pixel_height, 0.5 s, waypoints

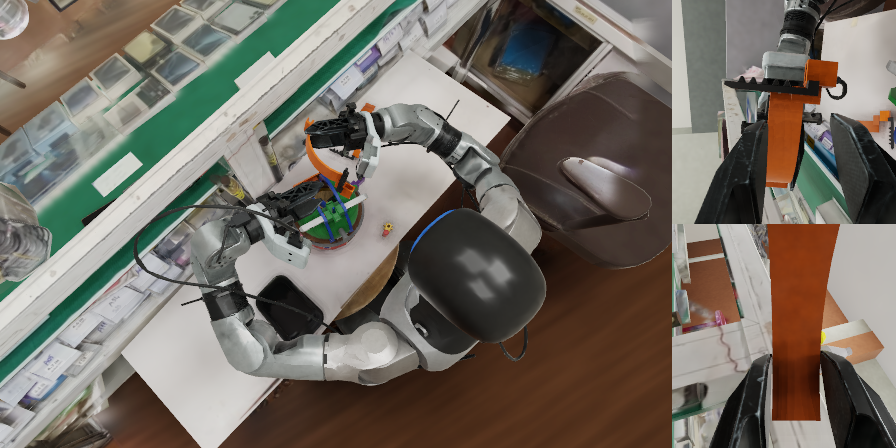R -46 630 307, -92 -27 -29, 21 -95 22, 25. L -32 616 201, 80 29 53, -15 94 -29, 32. Camera 919, 0 97 24, 100 0 0

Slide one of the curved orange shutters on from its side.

R306114302489511496475 L320193300462474445498
